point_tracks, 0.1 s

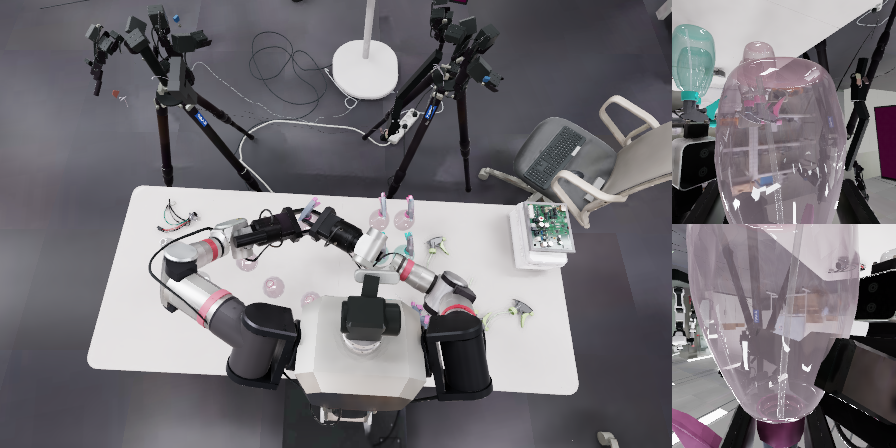R -93 -27 1177, -81 -43 40, -55 79 -27, 29. L -102 -12 1221, 82 -22 52, -42 -86 29, 70. Camera 1386, 0 -32 -95
0: (337.4, 231.8, 1.129)
1: (312.6, 210.3, 1.184)
2: (304.1, 221.8, 1.170)
10: (275.1, 228.5, 1.158)
11: (301.7, 209.6, 1.234)
12: (311.8, 231.8, 1.208)

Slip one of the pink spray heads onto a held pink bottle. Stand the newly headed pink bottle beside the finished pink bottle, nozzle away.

0: (337.4, 231.7, 1.129)
1: (310.1, 213.7, 1.180)
2: (306.6, 218.3, 1.174)
10: (275.1, 228.5, 1.158)
11: (303.9, 214.5, 1.228)
12: (309.5, 226.7, 1.214)
